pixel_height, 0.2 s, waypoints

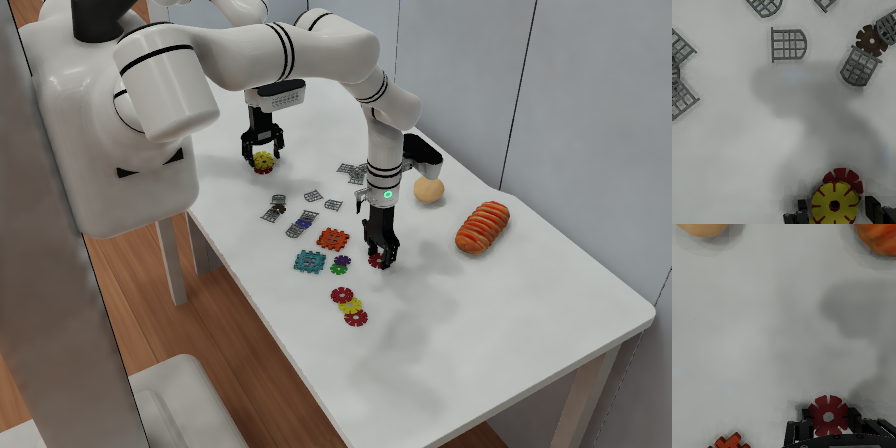R 82 895 946, 0 100 0, 52 0 -86, 37. L -155 886 1251, 0 100 0, -86 0 -51, 56. Camera 909, 0 65 76, 100 0 0

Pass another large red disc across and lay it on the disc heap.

R379252024500500500496 L263152036500500500501
